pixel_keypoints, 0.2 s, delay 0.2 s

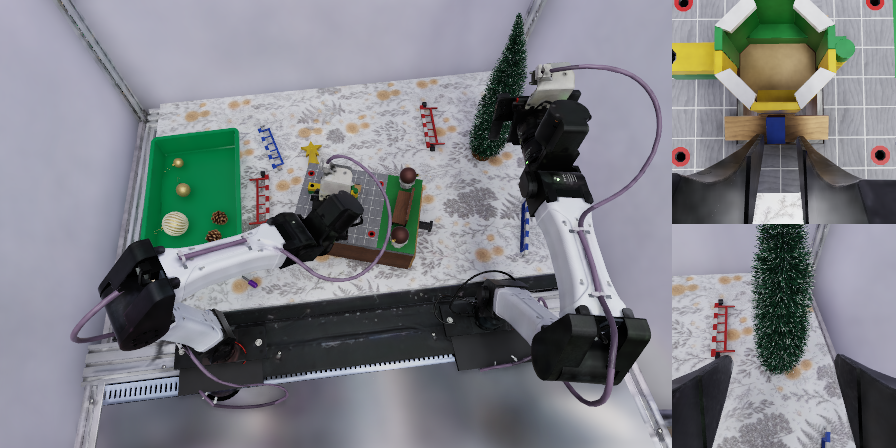R 379 -229 762, 13 -80 59, 98 1 -19, 85. L -2 -15 856, 18 -41 89, 98 18 -12, 28. Camera 881, -2 -46 -89

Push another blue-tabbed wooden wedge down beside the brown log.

R694393500655335501713332499 L482531448505497456481490455
